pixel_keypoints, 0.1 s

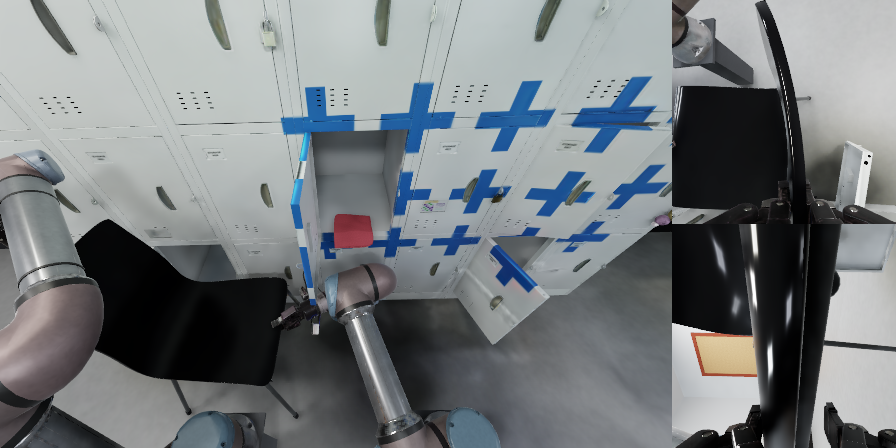R -228 390 1009, -86 37 -35, -1 68 73, 52. L -728 114 729, 27 72 64, -96 17 22, 11. Camera 982, -2 -68 -73

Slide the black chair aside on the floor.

R469631500440651515440656486 L191517500230563502241561499
